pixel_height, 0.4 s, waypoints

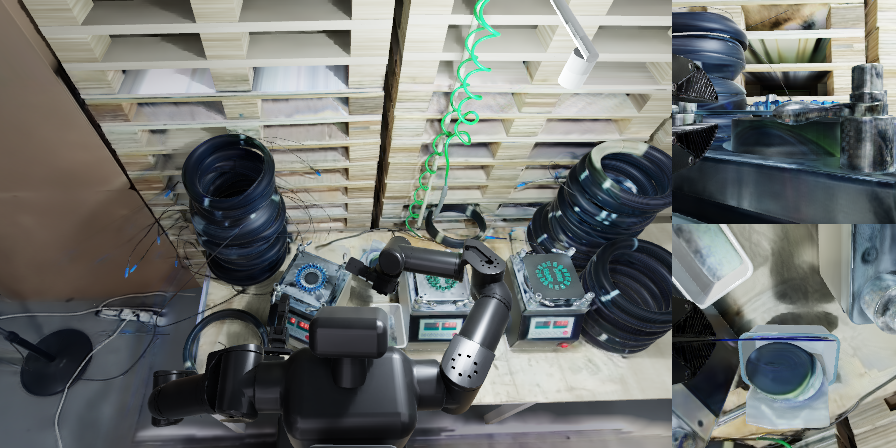R 179 1290 637, 16 90 41, 45 -44 78, 1. L -170 1253 558, 7 1 100, -1 100 -1, 18. Camera 1518, 0 82 57, 100 0 0

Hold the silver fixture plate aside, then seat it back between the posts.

R386283229500500500499 L286293266500500500499
